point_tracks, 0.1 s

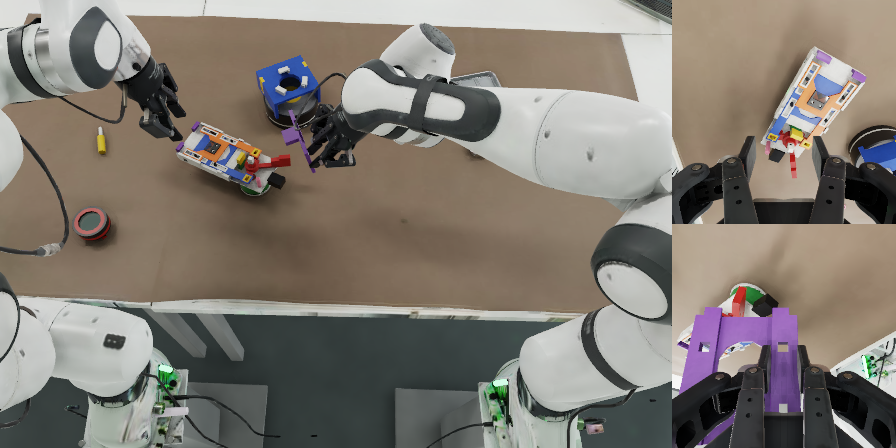R -44 -131 1018, -57 43 70, 35 90 -26, 25. L -299 -187 984, 22 44 87, -1 -89 46, 52. Camera 1031, 2 -44 -90
0: (350.1, 122.3, 0.934)
1: (309.7, 147.2, 1.024)
2: (317.7, 167.3, 1.012)
10: (143.0, 81.6, 0.879)
11: (180.0, 109.8, 1.000)
12: (175.2, 140.5, 0.967)

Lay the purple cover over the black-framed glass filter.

0: (352.8, 112.0, 0.964)
1: (309.9, 144.4, 1.036)
2: (313.1, 152.7, 1.029)
10: (169.8, 75.1, 0.902)
11: (207.5, 104.1, 1.020)
12: (205.8, 132.4, 0.984)
